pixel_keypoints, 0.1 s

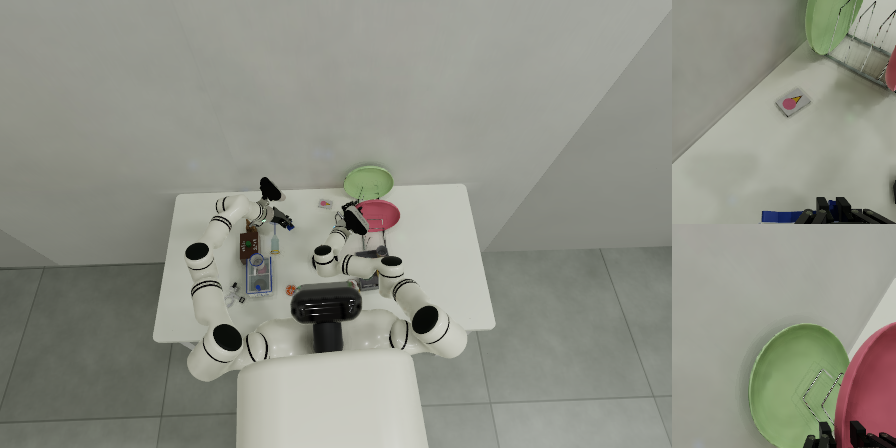R 74 -61 1467, 33 -52 79, 63 75 22, 20. L -176 -17 1476, 39 11 92, 65 67 -35, 10. Camera 1438, -1 -46 -89

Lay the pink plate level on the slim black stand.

R511498503518468504524477502 L434486500453496501450491499
